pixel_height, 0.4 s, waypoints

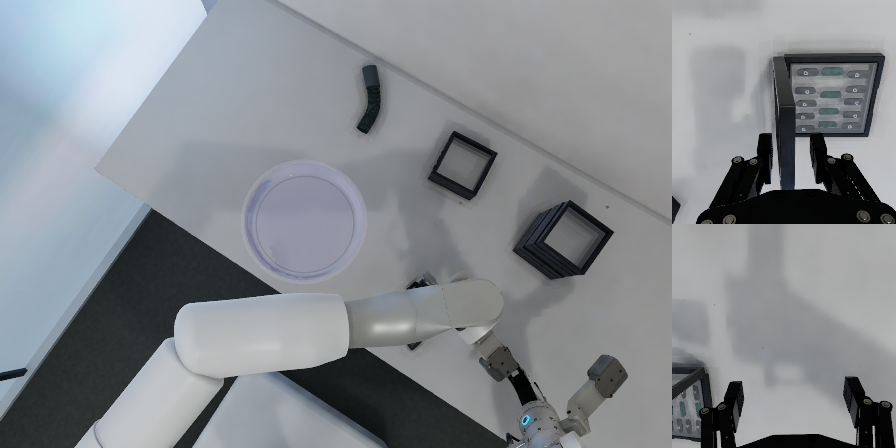R 309 1061 -108, 8 93 37, 63 24 -74, 72. L 178 1067 3, 4 100 1, -75 3 -66, 27. Camera 1158, 0 99 13, 100 0 0

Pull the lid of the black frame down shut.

R520372098499500500500 L425311088503503467501
